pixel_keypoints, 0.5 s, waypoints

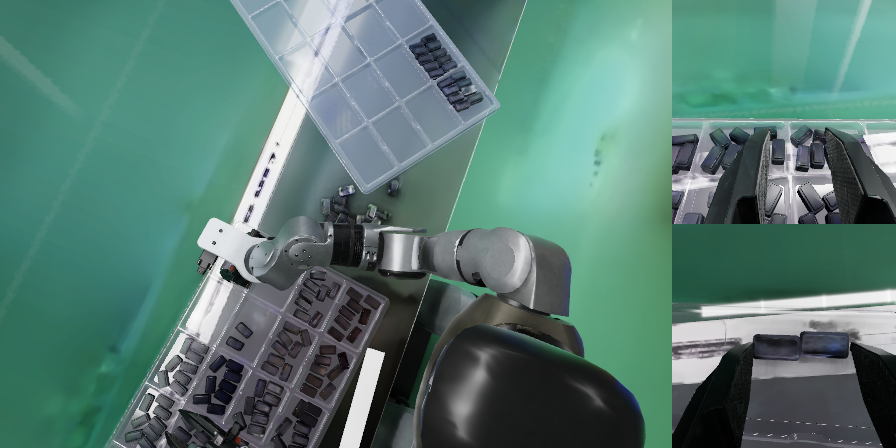R -170 55 860, -53 -1 85, 43 -87 26, 53. L -218 276 717, -81 -42 40, 51 -85 14, 29. Camera 881, 0 -22 -98

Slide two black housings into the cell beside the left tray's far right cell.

R428557500385585498410515502 L407869500351777500334821501
